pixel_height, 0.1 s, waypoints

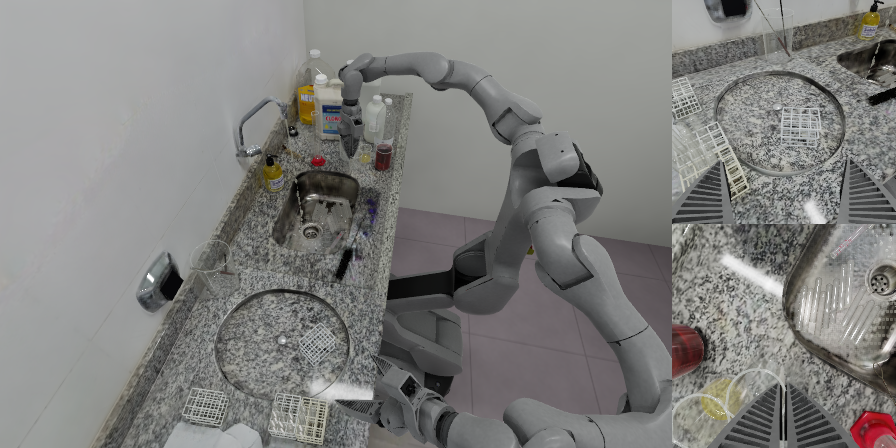R 61 935 1202, 2 100 -5, -95 0 -31, 3. L 51 834 252, -58 64 51, 66 0 75, 118. Camera 1153, 0 75 66, 100 0 0

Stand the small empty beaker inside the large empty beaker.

R351145271499515507497 L359381319500500500502
